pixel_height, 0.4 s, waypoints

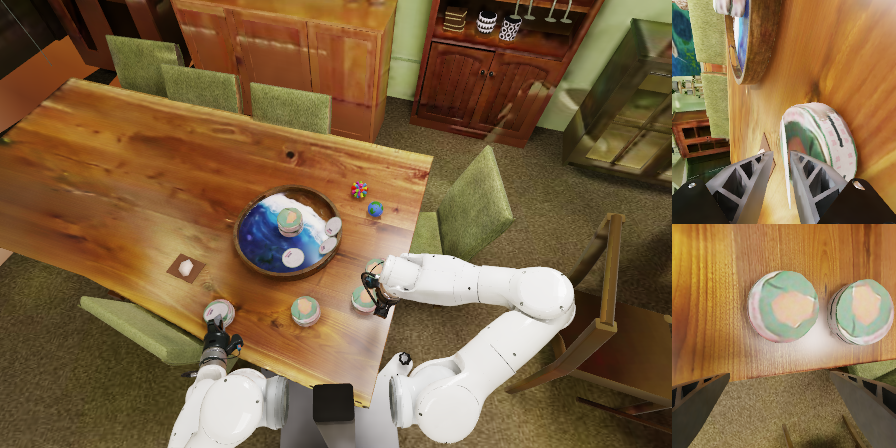R 132 1130 462, -5 98 19, 38 -15 91, 81. L -410 1188 422, -16 43 89, 7 90 -42, 14. Camera 1259, -2 83 56, 100 2 0

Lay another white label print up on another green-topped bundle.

L219321076500500500501
